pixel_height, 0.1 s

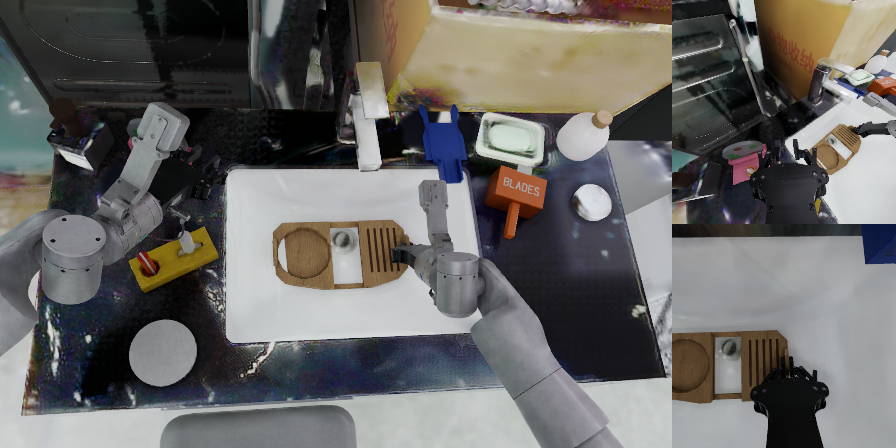R 261 974 322, -5 86 50, 99 0 10, 6. L -100 717 357, 41 50 76, 88 0 -48, 24. Camera 1012, 12 93 35, 99 -13 0

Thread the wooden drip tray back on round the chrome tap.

R409247043500500500494 L203160295500500500501
